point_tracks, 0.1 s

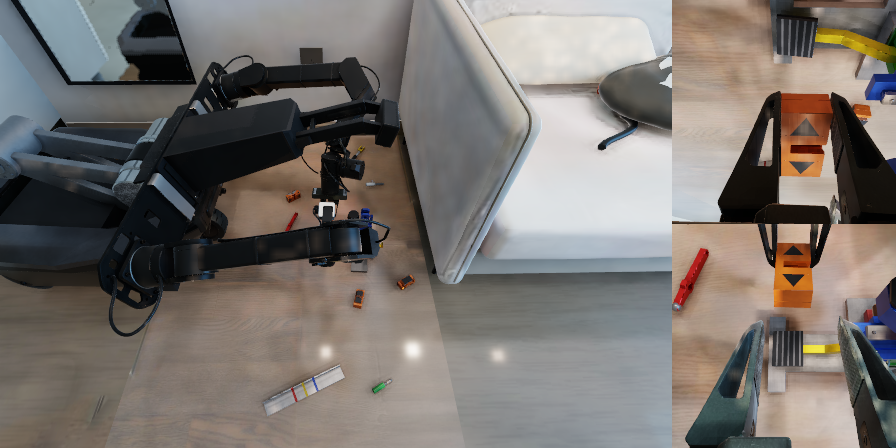R -21 12 1000, 4 -33 94, 100 5 -2, 42. L -20 -33 1082, -3 82 57, 100 5 -2, 26. Camera 980, 1 -61 -79
0: (326.4, 243.7, 0.887)
1: (318.7, 227.5, 1.000)
2: (339.3, 228.5, 0.999)
10: (330.4, 180.5, 1.014)
11: (336.8, 214.1, 1.081)
12: (322.7, 213.4, 1.082)

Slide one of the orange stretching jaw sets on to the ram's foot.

0: (326.4, 242.9, 0.890)
1: (318.6, 226.9, 1.004)
2: (339.4, 227.9, 1.002)
10: (330.4, 180.5, 1.014)
11: (332.8, 213.9, 1.081)
12: (326.7, 213.6, 1.082)
